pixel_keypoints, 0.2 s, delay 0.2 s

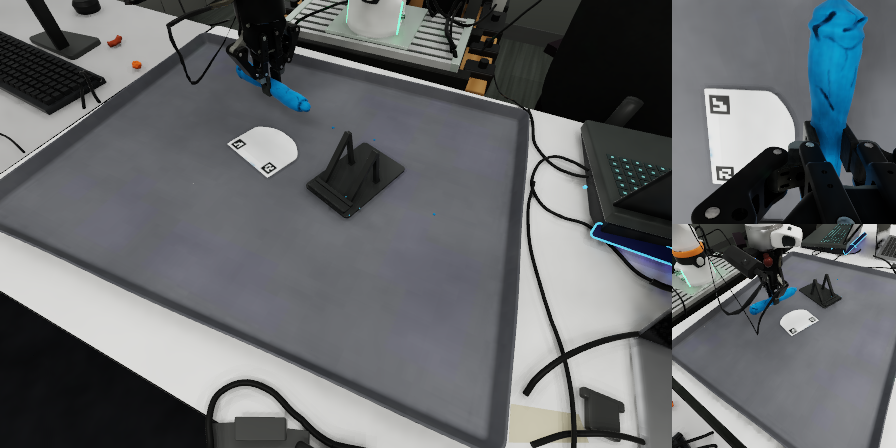R -115 -249 576, -2 58 81, 68 -59 44, 21. Camera 414, 2 -56 -83

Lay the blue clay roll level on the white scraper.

R424234468431341486441334469
